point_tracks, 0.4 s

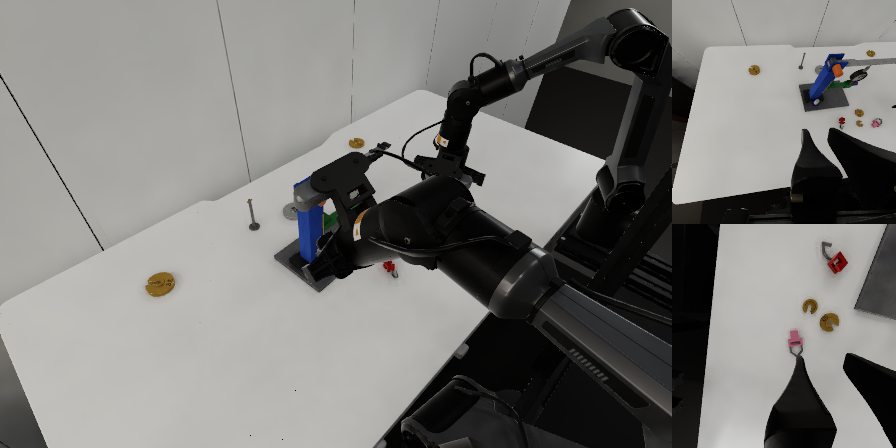R 225 -54 877, -7 80 60, -89 -33 33, 46. L -3 34 536, -39 20 90, 76 -47 44, 28. Camera 686, 0 -72 -69
0: (454.3, 148.5, 0.805)
1: (455.6, 203.8, 0.866)
2: (425.8, 194.4, 0.888)
10: (378.2, 234.0, 0.428)
11: (347.4, 241.3, 0.546)
12: (319.7, 259.4, 0.525)

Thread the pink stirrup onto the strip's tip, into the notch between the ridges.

0: (456.9, 169.6, 0.828)
1: (460.5, 217.9, 0.900)
2: (430.9, 210.3, 0.918)
10: (378.2, 233.9, 0.428)
11: (347.6, 241.1, 0.546)
12: (319.5, 259.5, 0.525)
